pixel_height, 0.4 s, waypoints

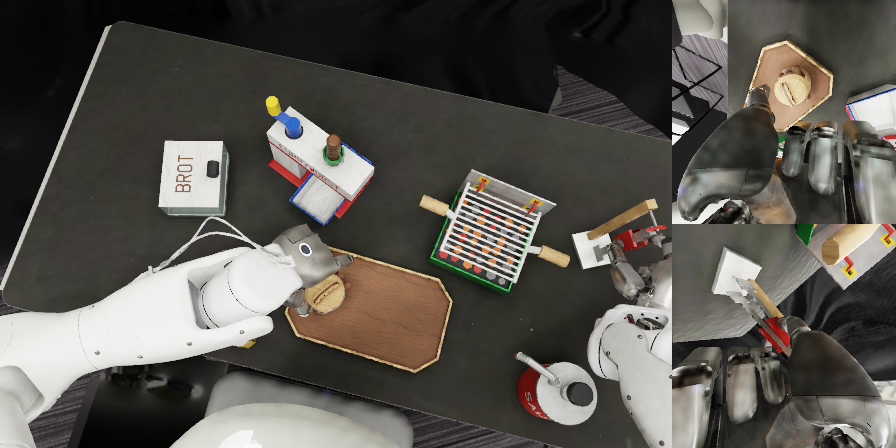R 473 860 205, -14 68 72, -99 -2 -17, 22, tips -40 -85 199, -37 -113 198, -17 -80 100, 3 -81 93, 21 -87 83. L -28 877 139, 0 100 -10, 59 8 80, 79, tips -47 60 201, -46 153 200, -12 80 100, 7 81 93, 26 87 83. Camera 972, 0 96 26, 100 0 0

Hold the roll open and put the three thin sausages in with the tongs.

R625238109500500500502t500499500i500500500 L319284095500500500503t500500500i500500500r500500500
